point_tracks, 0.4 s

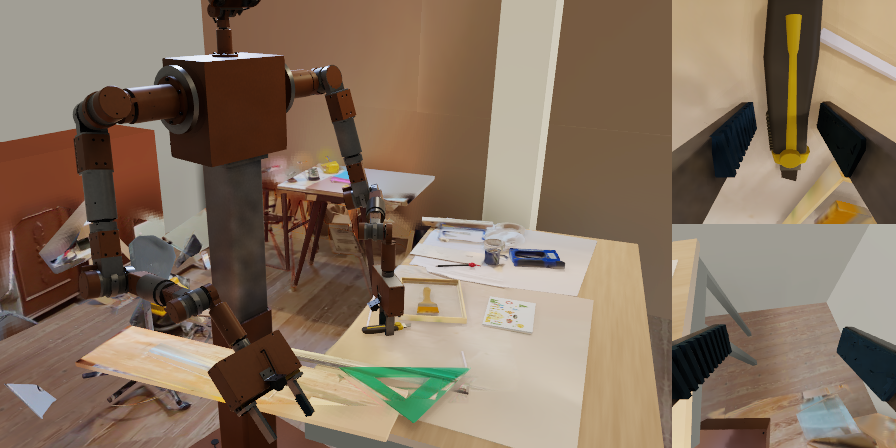R -88 369 1106, 57 79 -23, -66 27 -70, 88. L 145 292 1695, 0 94 34, -23 -33 92, 50. Base. Camera 873, 0 -94 -34
0: (254.8, 366.9, 1.133)
1: (309.1, 407.2, 1.144)
2: (267.7, 436.4, 1.068)
10: (387.5, 287.9, 1.655)
11: (382.8, 320.0, 1.727)
12: (390.3, 331.8, 1.663)
base: (0.000, 0.000, 0.000)

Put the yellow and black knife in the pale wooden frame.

0: (254.8, 366.9, 1.133)
1: (309.2, 407.2, 1.144)
2: (267.8, 436.4, 1.068)
10: (387.3, 288.3, 1.656)
11: (385.2, 324.4, 1.706)
12: (387.3, 327.8, 1.687)
base: (0.000, 0.000, 0.001)
